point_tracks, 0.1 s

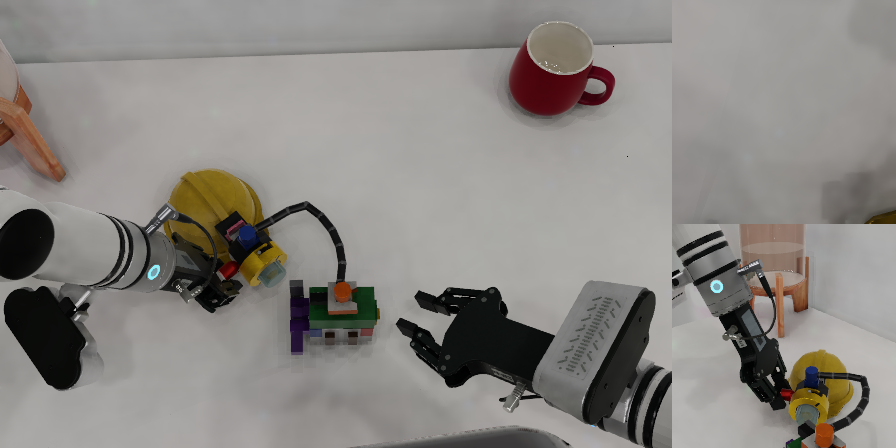R 77 83 664, -71 -22 67, 57 -74 36, 25. L -122 56 778, 33 16 93, -64 -68 34, 27. Camera 775, 0 -43 -90
0: (540.4, 362.6, 0.583)
1: (407.9, 336.2, 0.656)
2: (434.1, 297.3, 0.672)
10: (157.7, 264.8, 0.666)
11: (207.5, 261.6, 0.786)
12: (233.7, 293.1, 0.770)

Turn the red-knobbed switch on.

0: (540.5, 362.6, 0.583)
1: (408.1, 336.1, 0.656)
2: (434.1, 297.5, 0.672)
10: (146.7, 248.9, 0.673)
11: (207.7, 260.7, 0.789)
12: (233.5, 288.8, 0.766)
